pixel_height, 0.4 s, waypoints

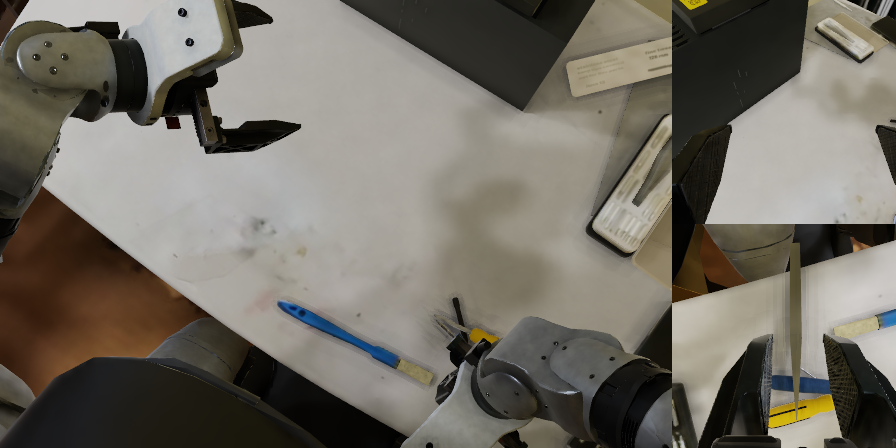R 107 790 -18, -18 96 -19, -71 0 70, 26. L -45 629 231, 82 53 21, 25 0 -97, 82. Camera 845, 0 98 18, 100 0 0

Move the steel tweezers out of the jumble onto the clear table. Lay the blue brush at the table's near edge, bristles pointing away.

R460412056500500500499 L408192189501545506500
